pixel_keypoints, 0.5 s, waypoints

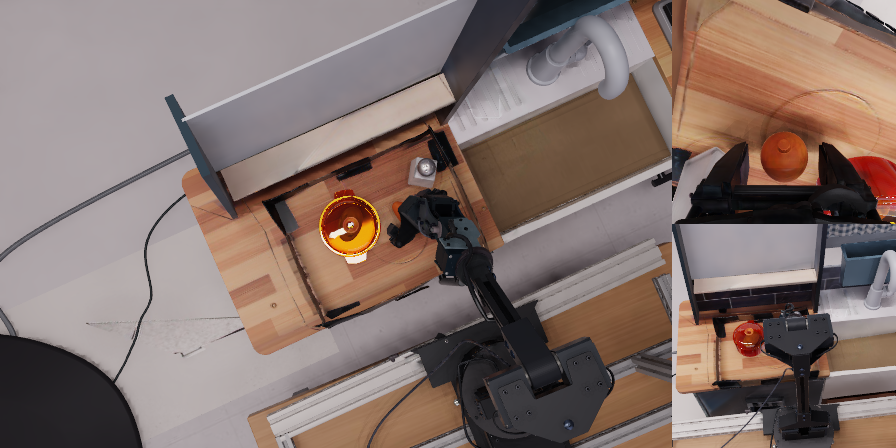R 106 -12 1010, -23 -14 96, -67 74 -5, 52. Camera 1029, 0 -7 -100

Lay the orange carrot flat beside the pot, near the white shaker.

R619527450603474456566536455
